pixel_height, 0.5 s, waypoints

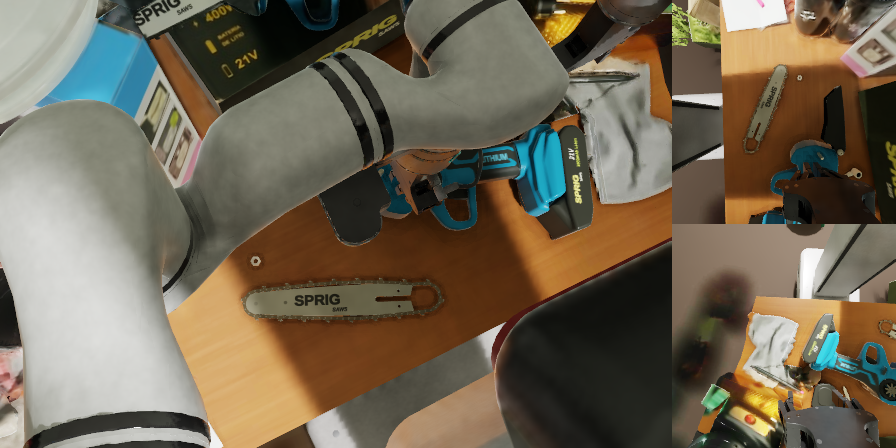R 235 633 279, 0 100 -1, -86 -1 -51, 64. L 66 657 168, -3 100 2, -41 -3 91, 10. Camera 763, 0 98 19, 100 0 0

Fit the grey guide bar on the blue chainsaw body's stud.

R572066130 L395268093499535489531
